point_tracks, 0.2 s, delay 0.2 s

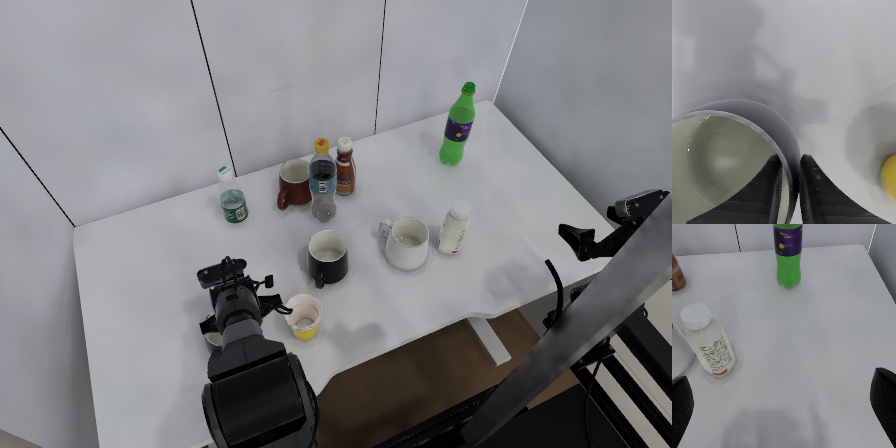R 446 -3 829, -34 -36 87, 93 -29 24, 100. L -174 181 895, -12 33 94, 92 -32 23, 10. Camera 921, 0 -59 -81
0: (653.4, 249.7, 0.725)
1: (562.6, 232.2, 0.815)
2: (617.2, 212.2, 0.843)
10: (239.5, 309.3, 0.783)
11: (251.8, 316.6, 0.898)
12: (236.6, 322.4, 0.892)

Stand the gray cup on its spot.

10: (239.2, 319.0, 0.784)
11: (248.7, 326.0, 0.899)
12: (238.6, 330.0, 0.894)
